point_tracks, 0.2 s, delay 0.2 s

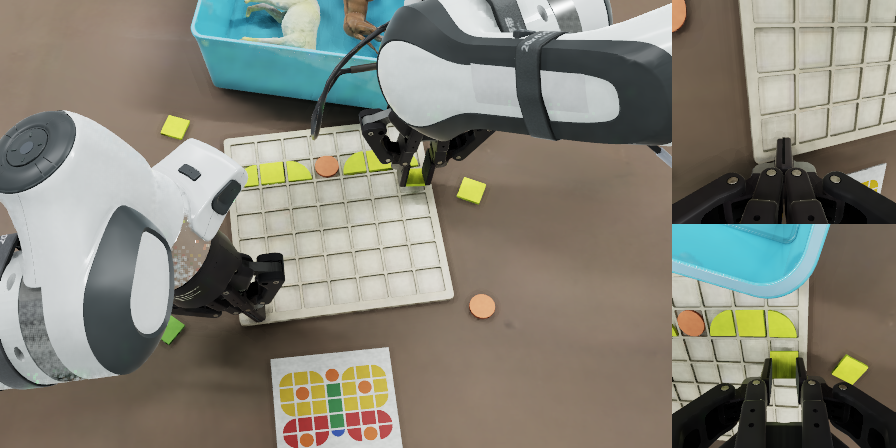R 82 -54 959, -9 57 82, 99 -4 14, 23. L -78 83 903, 36 39 85, 93 -25 -28, 0. Camera 860, 0 -46 -89
0: (435.8, 93.0, 0.861)
1: (394.8, 173.0, 0.956)
2: (435.6, 171.6, 0.962)
10: (195.8, 266.3, 0.801)
11: (265.4, 306.4, 0.900)
12: (246.7, 311.1, 0.906)

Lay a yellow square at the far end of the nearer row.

0: (430.8, 92.2, 0.859)
1: (402.1, 172.9, 0.955)
2: (421.2, 172.2, 0.958)
10: (198.0, 276.3, 0.807)
11: (267.6, 315.5, 0.905)
12: (248.9, 320.3, 0.911)
